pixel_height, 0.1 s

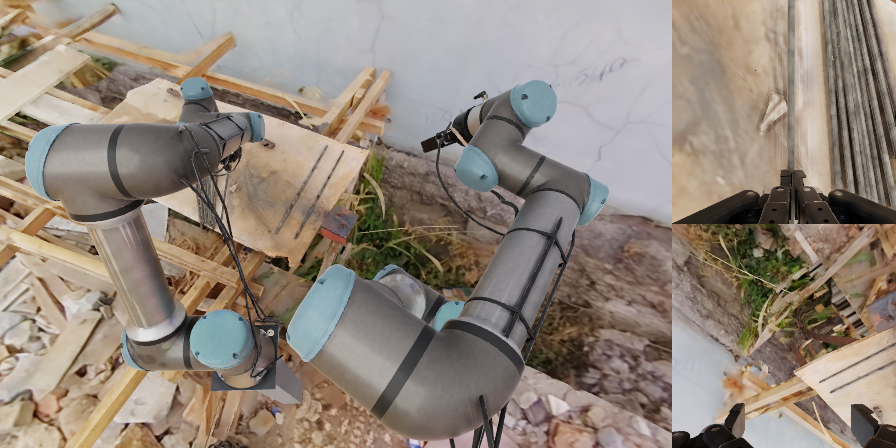R 238 662 625, -26 82 52, -90 0 -45, 87. L -385 924 773, -1 100 -1, -100 -1 -4, 5. Camera 965, -2 86 51, 100 2 0

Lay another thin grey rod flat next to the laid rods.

R439141303500500500501 L229164049501500500495
